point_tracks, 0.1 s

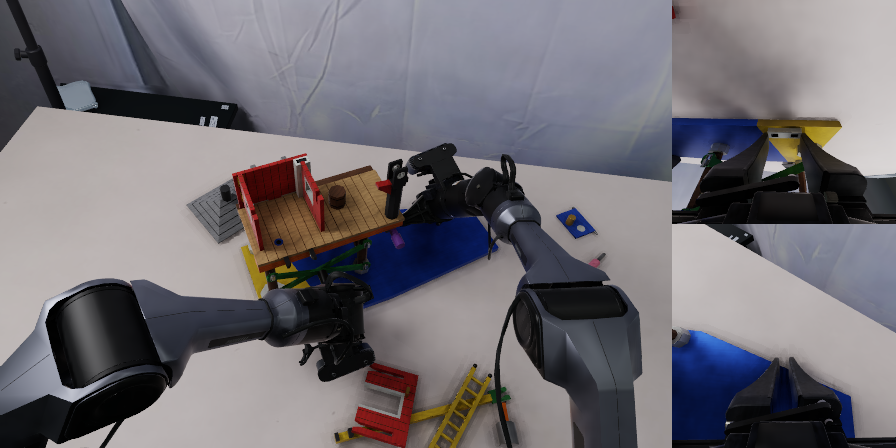R 155 -35 926, -29 3 96, 88 -38 28, 11. L -39 132 792, -19 14 97, -93 29 -22, 40. Camera 734, 0 -61 -79
0: (456.9, 199.2, 0.811)
1: (414.9, 207.8, 0.921)
2: (429.5, 201.2, 0.930)
10: (323.4, 312.3, 0.675)
11: (291.8, 316.7, 0.785)
12: (328.5, 303.8, 0.798)

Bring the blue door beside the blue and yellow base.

0: (463.5, 205.2, 0.808)
1: (420.7, 214.5, 0.918)
2: (435.5, 207.8, 0.927)
10: (330.1, 324.9, 0.663)
11: (310.7, 324.0, 0.777)
12: (323.2, 319.8, 0.781)
